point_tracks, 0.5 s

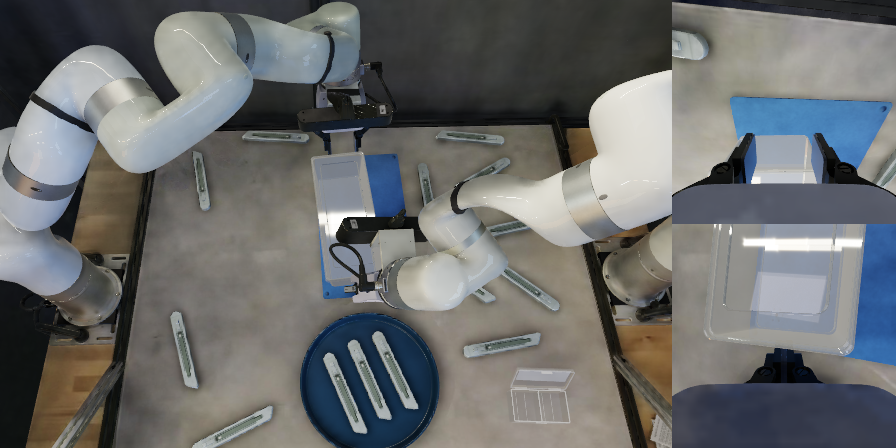R 47 120 951, -34 15 93, 94 -5 35, 0. L 14 -165 1091, 4 69 73, 99 -10 4, 50. Camera 978, -1 -43 -90
0: (388.7, 285.3, 0.840)
1: (355.9, 288.5, 0.948)
2: (365.7, 287.5, 0.955)
10: (340.8, 99.1, 1.004)
11: (359.0, 145.9, 1.092)
12: (326.4, 149.0, 1.089)

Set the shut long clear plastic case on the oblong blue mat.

0: (394.8, 281.4, 0.843)
1: (362.0, 284.8, 0.951)
2: (371.8, 284.0, 0.958)
10: (350.1, 97.1, 1.006)
11: (367.0, 144.2, 1.095)
12: (334.7, 146.7, 1.092)
